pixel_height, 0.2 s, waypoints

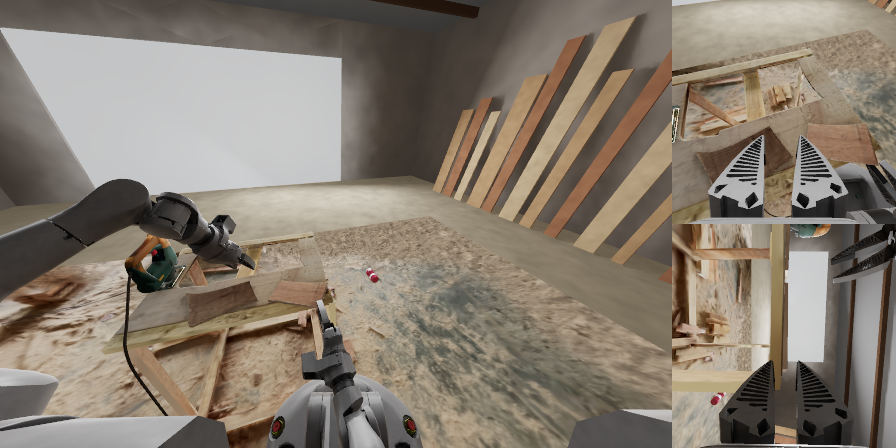R -61 595 476, -31 2 95, -1 -100 1, 40. L -337 446 538, 3 85 53, 100 0 -6, 59. Base. Camera 1338, 0 46 89, 100 0 0

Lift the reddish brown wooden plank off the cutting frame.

R320308744500500500501 L244266892500500500499 B500500500
